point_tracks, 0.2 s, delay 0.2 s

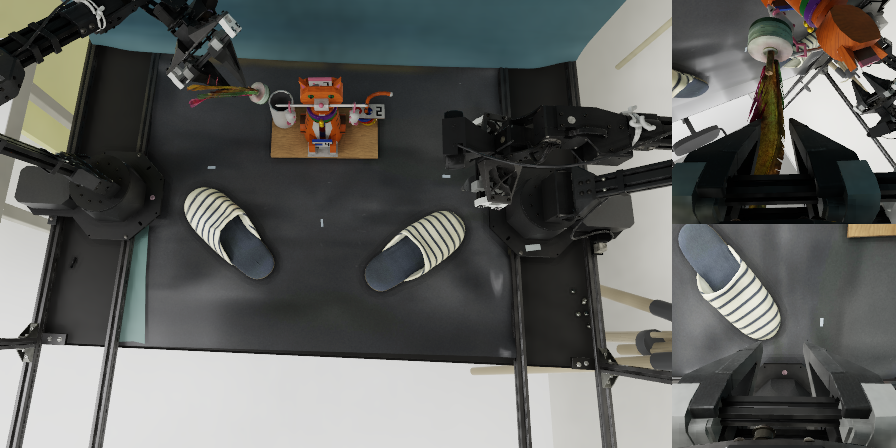R 233 -86 767, -26 22 94, 4 -97 23, 37. L -184 -254 784, 64 63 44, 77 -48 -42, 23. Camera 943, 1 -23 -97
0: (508.3, 151.2, 0.654)
1: (466.0, 191.5, 0.760)
2: (465.0, 161.4, 0.774)
10: (184.4, 31.7, 0.731)
11: (244.1, 78.6, 0.775)
12: (228.5, 92.9, 0.793)

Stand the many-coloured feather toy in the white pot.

0: (508.3, 151.2, 0.654)
1: (466.1, 191.7, 0.760)
2: (465.0, 161.1, 0.774)
10: (208.9, 24.1, 0.754)
11: (263.1, 71.3, 0.805)
12: (255.8, 79.0, 0.809)
